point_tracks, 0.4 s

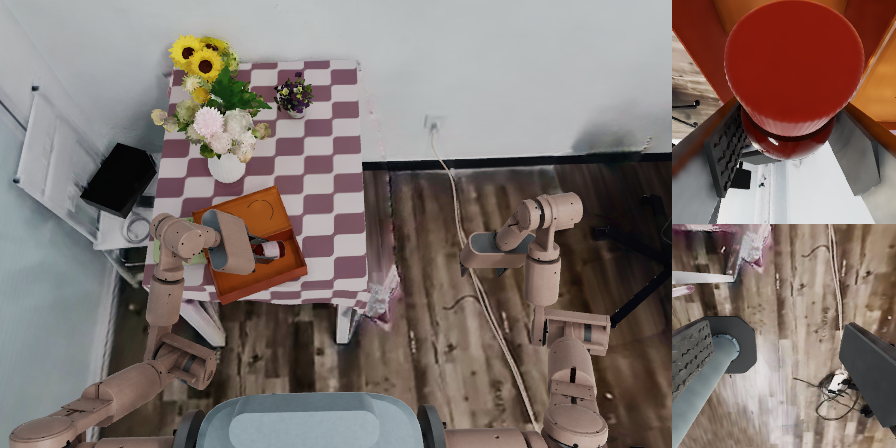R 363 117 1232, -1 41 91, 100 0 1, 82. L -183 71 1269, 51 20 84, -31 -86 40, 45. Camera 1285, 1 -43 -90
0: (495.8, 253.4, 1.123)
1: (460.9, 270.7, 1.232)
2: (501.7, 270.8, 1.232)
10: (233.2, 243.8, 1.169)
11: (261.8, 240.4, 1.282)
12: (268.3, 262.9, 1.257)

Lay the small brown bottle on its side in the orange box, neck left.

10: (236.0, 252.2, 1.214)
11: (263.4, 249.3, 1.327)
12: (269.3, 269.6, 1.302)
